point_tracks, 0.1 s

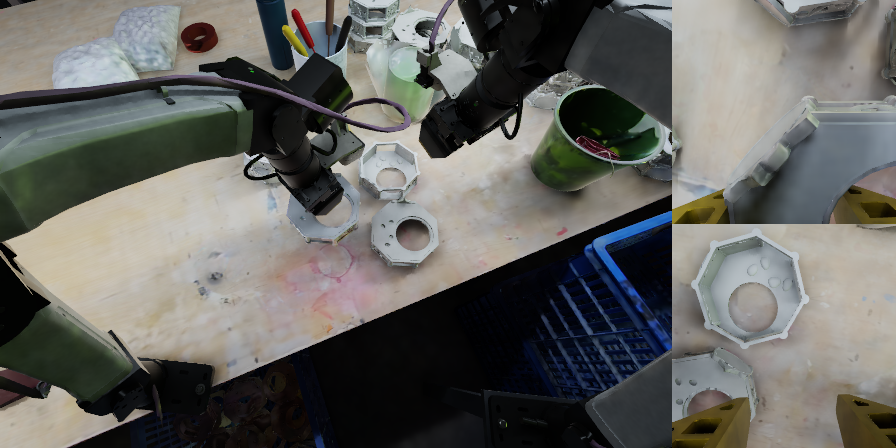R 171 -134 486, -12 17 98, 83 -53 19, 45. L -34 -56 534, 18 26 95, 66 69 -31, 46. Camera 554, -3 -41 -91
0: (493.1, 93.0, 0.369)
1: (429.7, 147.8, 0.480)
2: (461.6, 127.9, 0.493)
10: (294.6, 159.6, 0.420)
11: (328.7, 204.3, 0.524)
12: (304.1, 178.9, 0.544)

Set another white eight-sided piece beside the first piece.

0: (493.6, 92.5, 0.369)
1: (430.3, 147.4, 0.480)
2: (461.9, 127.7, 0.493)
10: (300.0, 167.2, 0.434)
11: (323.8, 203.2, 0.543)
12: (316.0, 194.8, 0.550)
